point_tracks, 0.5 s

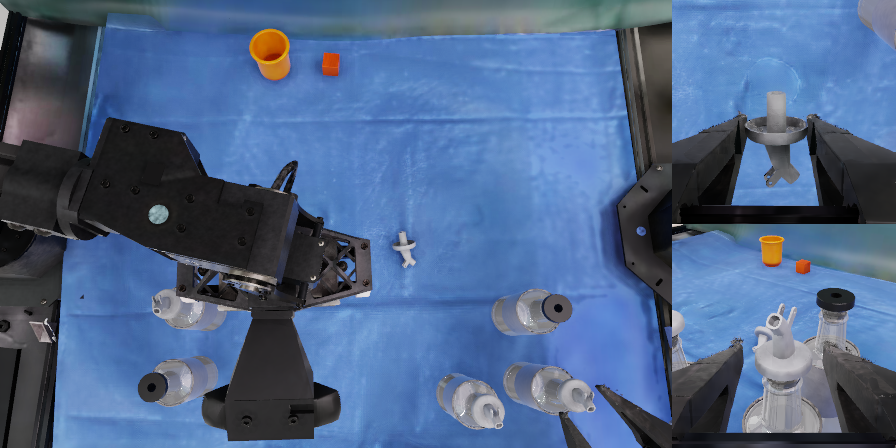R 255 186 475, -55 -81 22, 83 -54 10, 42. L -53 54 461, -6 23 97, -100 2 -7, 31. Camera 680, -4 -24 -97
0: (673.8, 521.9, 0.449)
1: (565.0, 427.1, 0.472)
2: (613.2, 391.3, 0.478)
10: (274.3, 260.6, 0.344)
11: (255.8, 280.1, 0.459)
12: (308.1, 278.7, 0.462)

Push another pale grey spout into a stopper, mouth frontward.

0: (673.9, 521.9, 0.449)
1: (564.6, 427.5, 0.472)
2: (613.8, 391.0, 0.479)
10: (192.7, 391.4, 0.321)
11: (216.1, 324.0, 0.439)
12: (237.8, 325.3, 0.440)
